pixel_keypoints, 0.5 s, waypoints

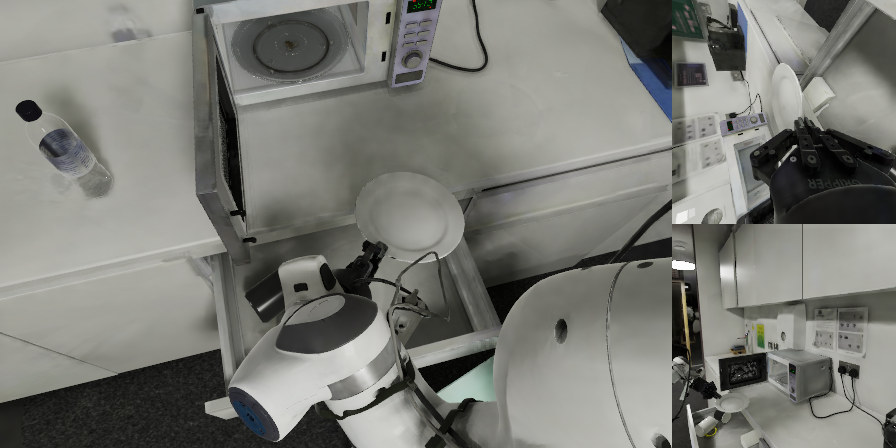R 69 43 690, 45 -43 78, -29 76 58, 6. Camera 1118, -1 -46 -89

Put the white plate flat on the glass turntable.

R511535526526460527525475522
